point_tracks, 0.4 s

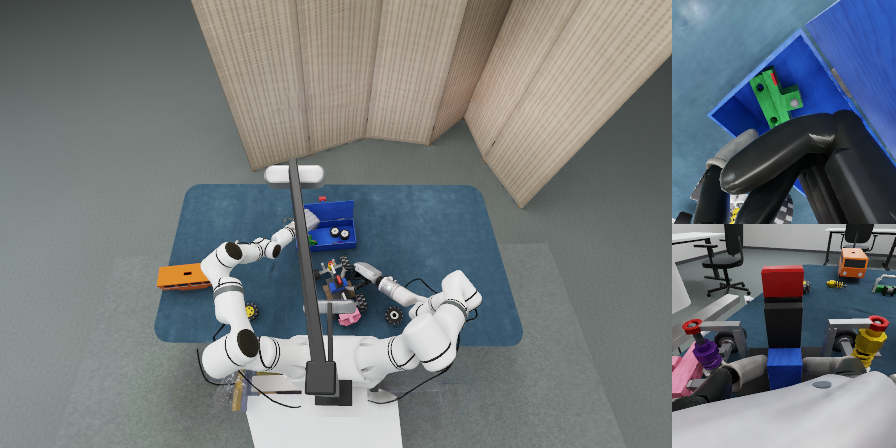R 34 231 1247, -88 47 12, -37 -81 45, 29, tips -2 93 126, -16 119 151, -14 79 81, -30 80 71, -46 83 61. L -114 40 1354, 9 58 81, 57 -70 43, 48, tips 2 84 131, 20 129 150, 18 80 81, 34 81 71, 54 79 71. Camera 1288, -1 -48 -88
0: (372.0, 269.2, 1.233)
1: (347.1, 288.7, 1.236)
2: (342.3, 277.4, 1.258)
3: (-0.002, 0.093, 0.126)
4: (-0.016, 0.119, 0.151)
5: (-0.014, 0.079, 0.081)
6: (-0.030, 0.080, 0.071)
7: (-0.046, 0.083, 0.061)
10: (304.2, 216.5, 1.258)
11: (314.0, 227.9, 1.369)
12: (304.2, 239.3, 1.340)
13: (0.002, 0.084, 0.131)
14: (0.020, 0.129, 0.150)
15: (0.018, 0.080, 0.081)
16: (0.034, 0.081, 0.071)
17: (0.054, 0.079, 0.071)

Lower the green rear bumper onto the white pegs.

0: (372.0, 269.5, 1.233)
1: (345.8, 285.7, 1.244)
2: (343.9, 281.2, 1.253)
10: (308.2, 217.6, 1.268)
11: (311.4, 227.6, 1.386)
12: (303.6, 239.3, 1.350)
13: (0.001, 0.085, 0.130)
14: (0.020, 0.128, 0.149)
16: (0.033, 0.081, 0.071)
